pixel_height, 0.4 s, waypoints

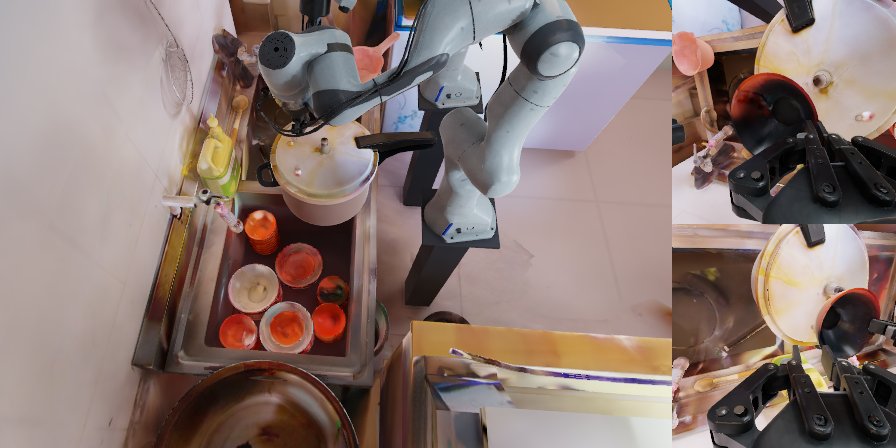R -56 803 895, -8 93 -36, -10 -36 -93, 29. L -71 851 738, 8 93 35, -12 36 -93, 7. Camera 1211, 1 89 46, 100 -1 0

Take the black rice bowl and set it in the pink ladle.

R311063413498501496501 L305110369503500503493
